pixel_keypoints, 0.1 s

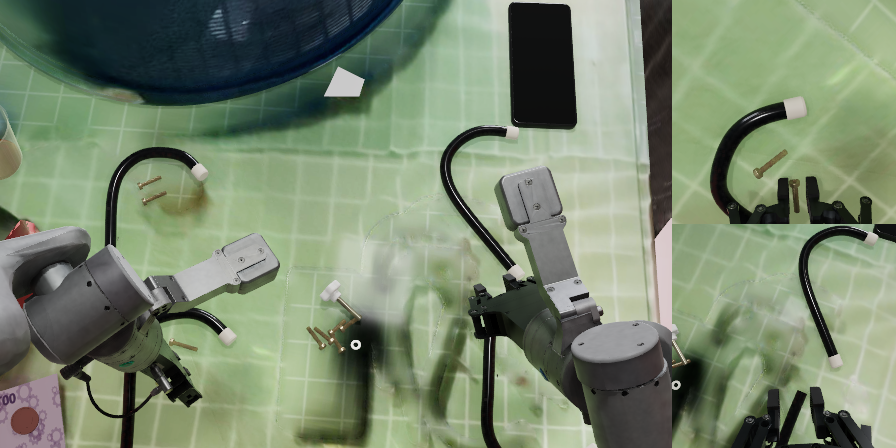R 154 64 899, -18 -21 96, 94 -31 11, 22. L -165 146 965, 11 32 94, 58 75 -32, 13. Camera 965, 0 -39 -92

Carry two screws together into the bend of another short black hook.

R628606492579616497612584497 L289650461338707465321668466
